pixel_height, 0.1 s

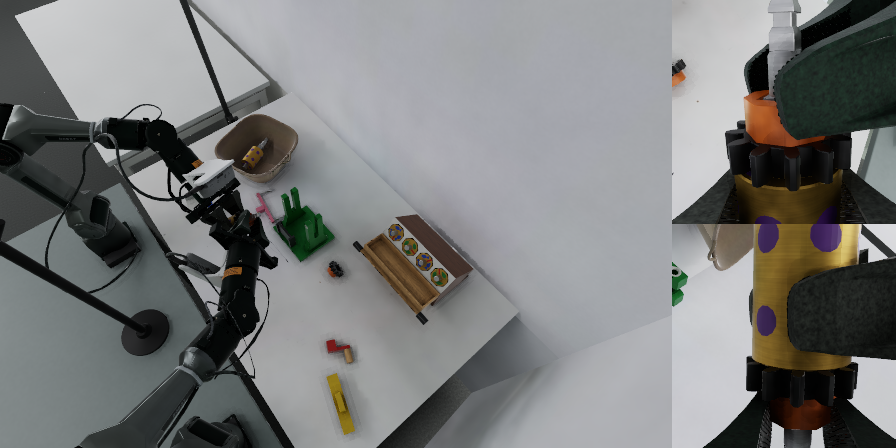R -173 635 381, -3 19 98, -64 -76 13, 27. L -209 668 387, 57 63 -52, -37 -37 -85, 40. Camera 902, -1 86 50, 100 1 0

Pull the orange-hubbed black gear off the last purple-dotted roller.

R256218278496505501489 L237225234501500500489
